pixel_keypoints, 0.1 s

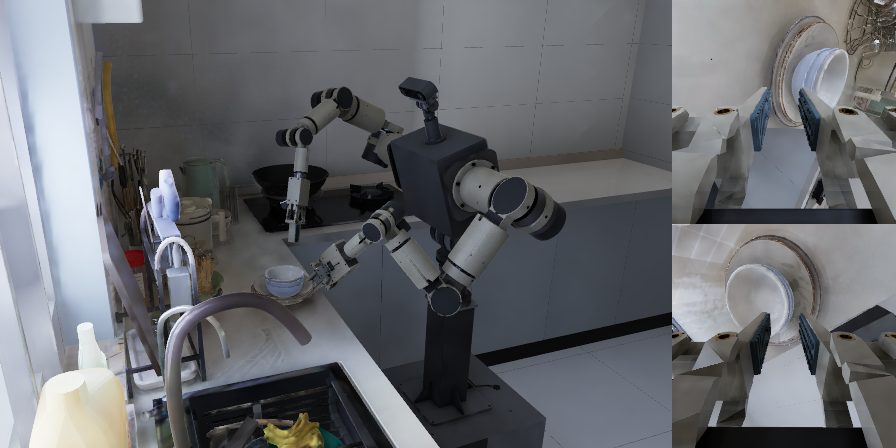R -130 41 1823, -10 99 0, 30 3 95, 25. L -59 164 1665, -48 47 73, -53 -83 19, 24. Base. Camera 832, 0 -94 -34

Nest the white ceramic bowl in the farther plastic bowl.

R462459500455517497461517502 L499560500474575500484598499 B500500499
